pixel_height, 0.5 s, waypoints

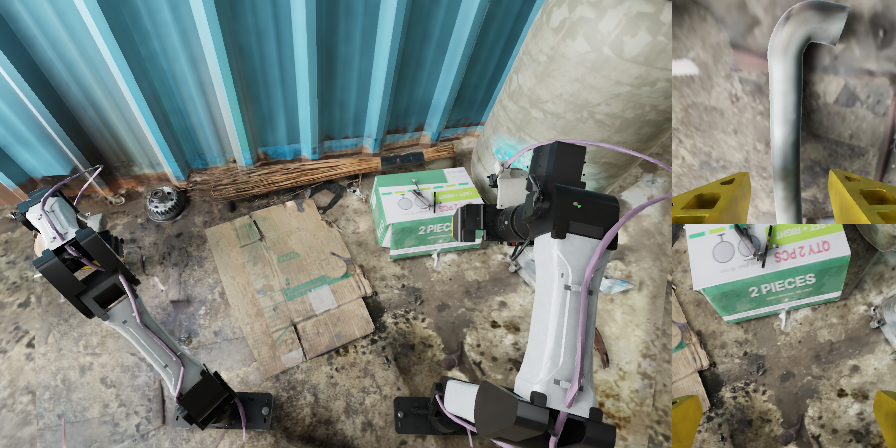R 298 535 362, 2 87 50, 100 -1 -2, 94. L -563 814 433, -1 100 5, 93 -1 38, 41. Camera 855, 2 82 56, 100 -3 0

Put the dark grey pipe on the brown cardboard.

L110263026500500500499
